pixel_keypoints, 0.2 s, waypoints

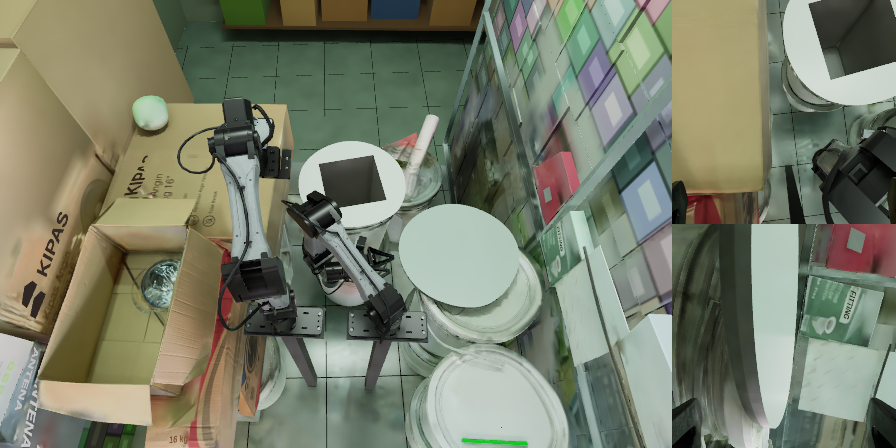R 157 124 1262, 99 -10 14, 5 -60 -80, 80. L -168 -132 979, 8 4 100, 100 4 -8, 98. Camera 2060, -2 -50 -87

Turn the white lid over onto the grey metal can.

R514571519551572512552551517
